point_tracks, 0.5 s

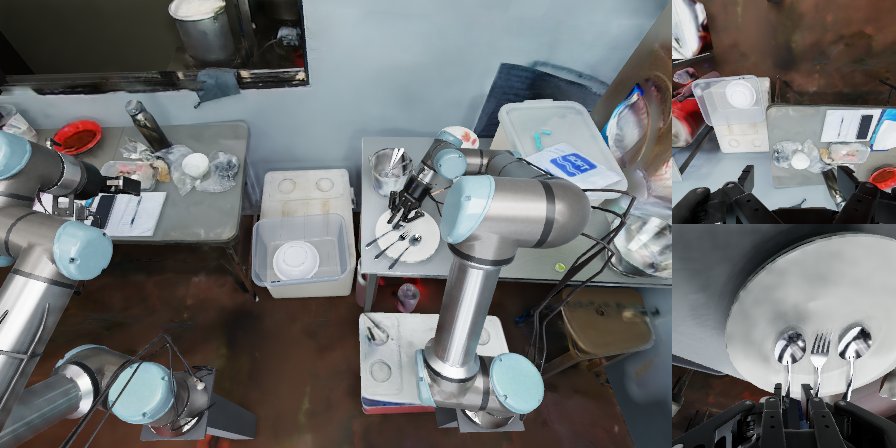R 188 -2 1176, -46 78 42, 62 62 -48, 24. L -487 -72 810, -2 8 100, -100 1 -2, 88. Camera 1054, -2 -55 -84
0: (414.2, 193.0, 1.126)
1: (389.3, 219.2, 1.186)
2: (398.7, 227.5, 1.165)
10: (81.7, 181.0, 0.691)
11: (94.1, 191.9, 0.809)
12: (142.6, 191.6, 0.811)

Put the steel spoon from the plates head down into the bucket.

0: (382.9, 204.1, 1.037)
1: (374.6, 223.4, 1.146)
2: (384.6, 233.6, 1.122)
